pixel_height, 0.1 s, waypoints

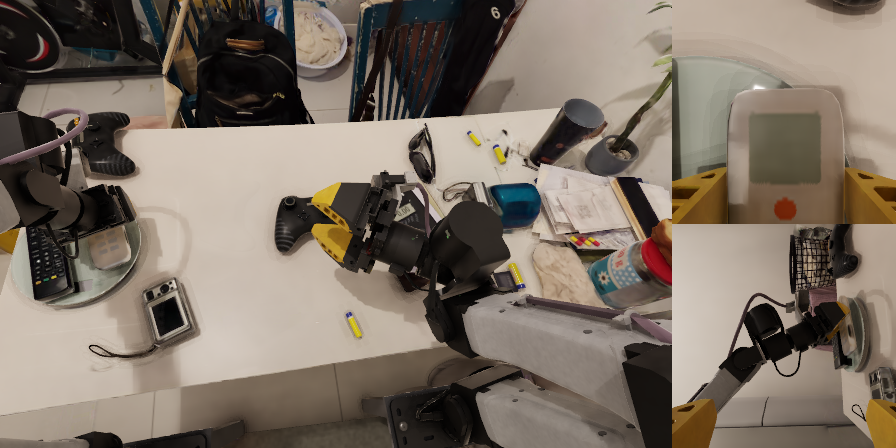R 14 393 215, -93 2 36, 1 100 -3, 75. L -348 522 265, -19 91 37, 89 -1 46, 54. Camera 578, 7 88 46, 100 -8 0

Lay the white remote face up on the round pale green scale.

R322216185500500499501 L099224049499498499494
